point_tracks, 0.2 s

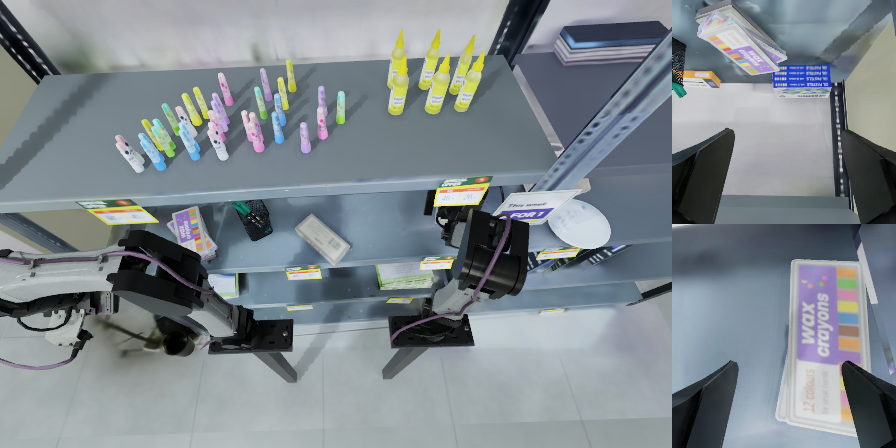R 325 -72 989, 4 -57 82, 100 3 -2, 86. L -505 97 709, -2 7 100, -100 4 -2, 87. Camera 880, -1 -52 -85
0: (453.9, 222.4, 0.890)
1: (426.0, 199.6, 0.990)
2: (461.4, 200.7, 0.987)
10: (57.1, 273.3, 0.589)
11: (78.3, 270.1, 0.708)
12: (128.2, 267.8, 0.710)

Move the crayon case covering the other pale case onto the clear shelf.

0: (458.8, 217.4, 0.894)
1: (431.7, 193.3, 0.991)
2: (467.5, 194.9, 0.987)
10: (57.1, 273.3, 0.589)
11: (78.3, 270.0, 0.708)
12: (128.3, 267.8, 0.710)
